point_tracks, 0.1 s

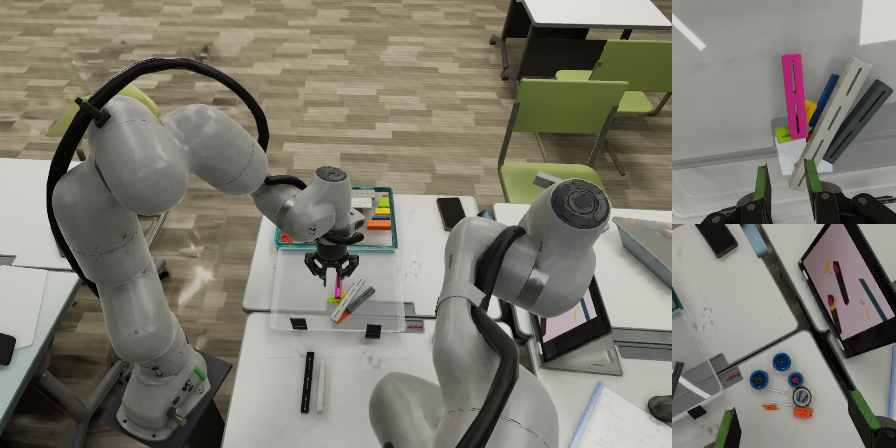R 355 65 908, 16 27 95, 92 30 -24, 87. L -11 150 1241, 0 75 66, 100 4 -4, 31. Camera 1109, 0 -68 -74
0: (537.2, 243.8, 0.794)
1: (493.9, 249.3, 0.921)
2: (551.3, 266.9, 0.895)
10: (331.7, 248.3, 1.162)
11: (341.5, 281.8, 1.240)
12: (322.0, 280.9, 1.242)

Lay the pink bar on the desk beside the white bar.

10: (337.6, 231.9, 1.197)
11: (346.7, 266.3, 1.273)
12: (327.9, 265.4, 1.275)
